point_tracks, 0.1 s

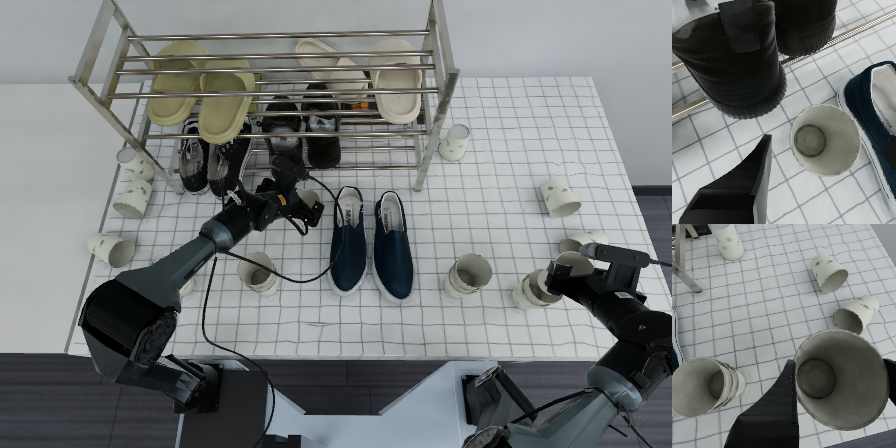R 432 87 670, 16 -28 95, 98 19 -11, 72. L -82 -55 850, 29 -14 95, 88 42 -21, 98. Camera 869, -2 -41 -91
0: (611.2, 304.1, 0.556)
1: (548.5, 266.9, 0.675)
2: (601.6, 277.3, 0.665)
10: (276.9, 204.5, 0.737)
11: (322.6, 210.6, 0.838)
12: (278.3, 189.4, 0.862)

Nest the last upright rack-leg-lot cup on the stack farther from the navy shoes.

0: (610.8, 304.2, 0.556)
1: (548.9, 266.9, 0.674)
2: (600.7, 277.0, 0.665)
10: (278.1, 204.7, 0.738)
11: (323.8, 210.5, 0.839)
12: (279.2, 188.9, 0.864)
